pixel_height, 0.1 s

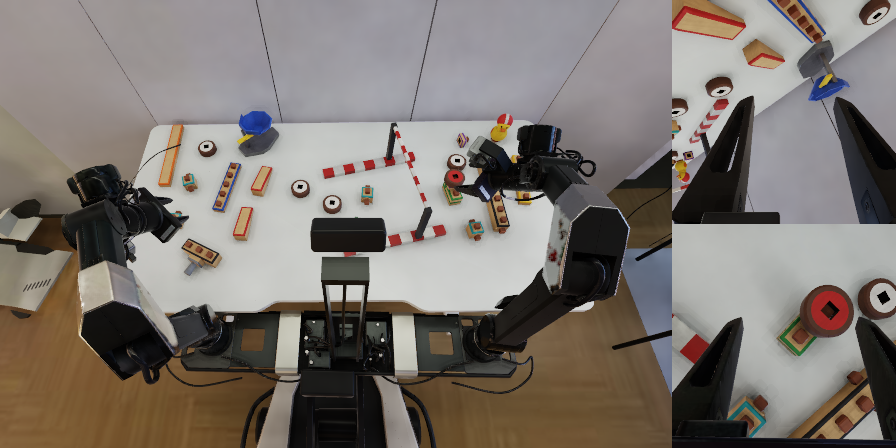R 293 709 503, -47 71 52, 61 -17 78, 68. L -359 670 397, 14 78 61, -69 -37 63, 48. Camera 859, -2 88 47, 100 2 0

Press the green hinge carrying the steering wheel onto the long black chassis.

R471178105488522515505 L176199215508507503501
